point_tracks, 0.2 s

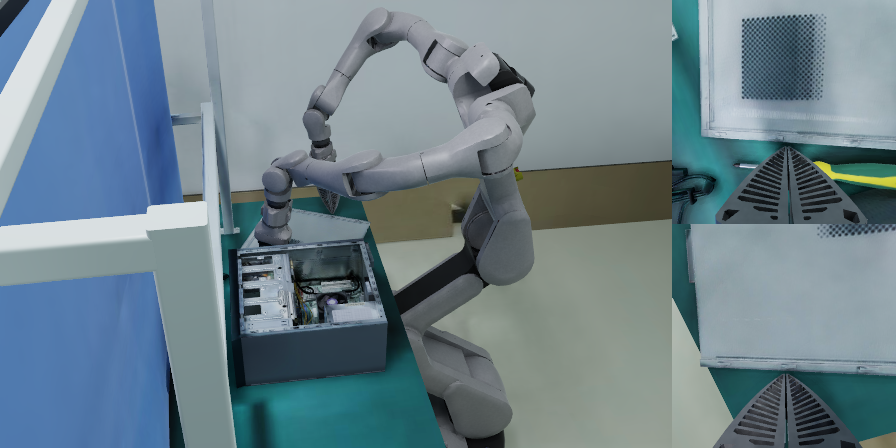R -11 -50 2364, 15 84 53, -95 -4 32, 0. L -193 130 2101, -13 79 60, 95 27 -15, 0. Camera 1314, 0 -83 -56
0: (327.2, 177.3, 2.301)
1: (335.7, 209.0, 2.361)
2: (329.9, 208.8, 2.367)
10: (273.6, 236.4, 2.029)
11: (273.7, 269.1, 2.099)
12: (267.3, 267.2, 2.102)

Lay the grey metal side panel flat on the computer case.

0: (327.5, 178.5, 2.305)
1: (336.0, 210.1, 2.365)
2: (330.3, 209.9, 2.371)
10: (273.9, 237.6, 2.031)
11: (273.8, 270.3, 2.102)
12: (267.4, 268.3, 2.105)
